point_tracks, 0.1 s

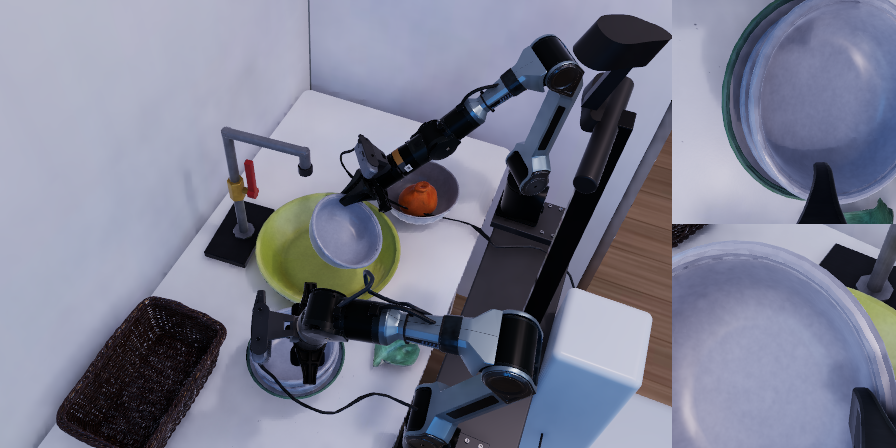R 22 -53 1346, -80 51 32, -23 -75 63, 7. L -57 197 1112, -19 32 93, 0 -94 33, 50. Camera 1186, 0 -63 -78
0: (394.5, 166.8, 1.308)
1: (348.1, 203.2, 1.338)
2: (344.9, 193.7, 1.355)
10: (313.6, 327.5, 1.001)
11: (302.7, 319.7, 1.124)
12: (302.1, 360.8, 1.101)

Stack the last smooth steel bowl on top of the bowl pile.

0: (393.2, 167.7, 1.302)
1: (348.7, 204.8, 1.340)
2: (347.1, 198.3, 1.355)
10: (320.1, 307.3, 1.014)
11: (312.5, 301.4, 1.138)
12: (309.3, 341.7, 1.115)
